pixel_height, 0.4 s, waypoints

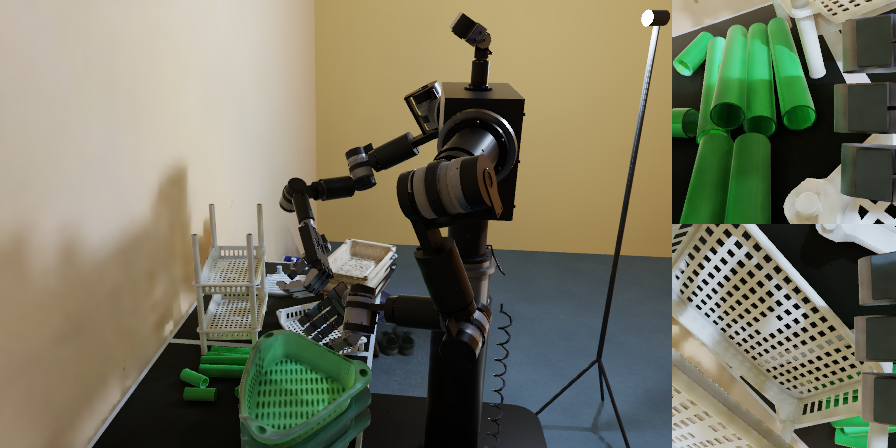R -138 782 1635, -85 52 10, 4 -11 99, 51, tips -112 -61 134, -114 -119 135, -90 -138 136, -67 -157 128. L -43 863 1416, -71 53 -47, -54 3 84, 36, tips -111 66 130, -104 107 130, -80 126 132, -57 145 124. Camera 920, 0 34 94, 100 0 0

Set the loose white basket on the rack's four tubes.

R291283134501500500499t500500500i500500500m500500500r500500500 L322353032500500500499t500500500i500499500m500500500r500500500
